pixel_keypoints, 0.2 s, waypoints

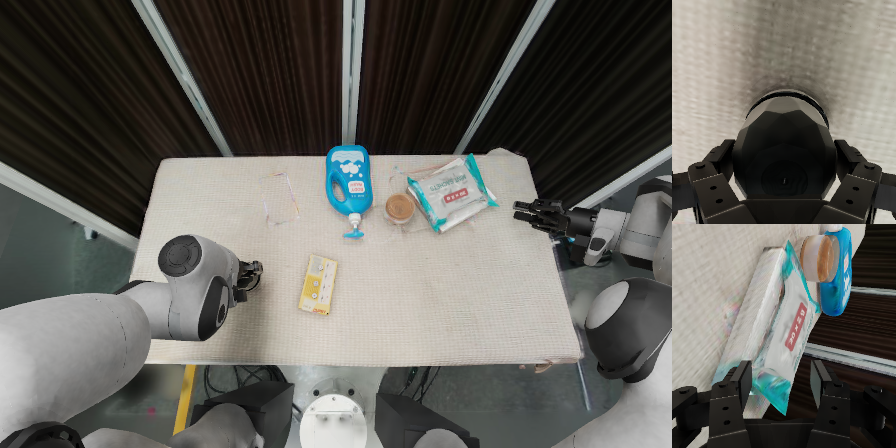R 481 -33 863, -75 -25 61, -45 -47 -76, 44. L -244 130 846, 1 24 97, -98 18 -3, 69. Camera 908, 0 -37 -93

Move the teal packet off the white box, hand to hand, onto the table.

R740494541687486536689463531 L391564514397576513415571512
